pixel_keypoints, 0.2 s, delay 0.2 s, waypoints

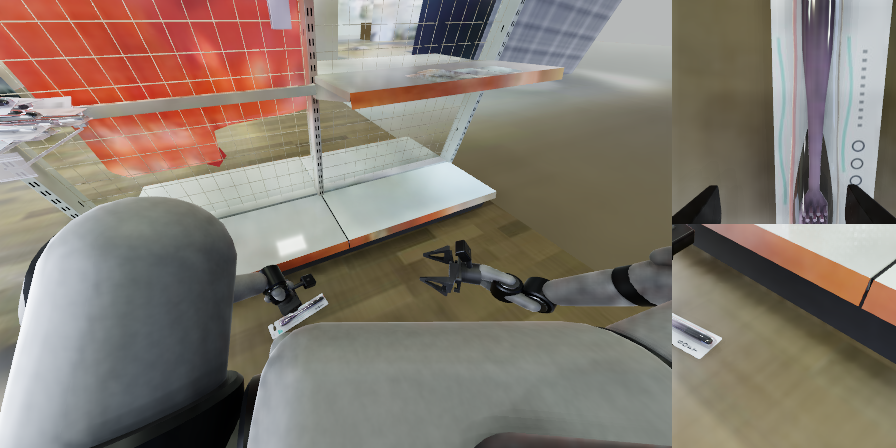R 272 130 609, -88 -5 48, 39 -66 64, 89. L -160 294 729, 9 64 77, 55 61 -57, 44. Base. Camera 660, 0 -69 -72

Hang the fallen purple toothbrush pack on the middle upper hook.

R636574499587586501591544500 L451603502464634497456609506 B500500500
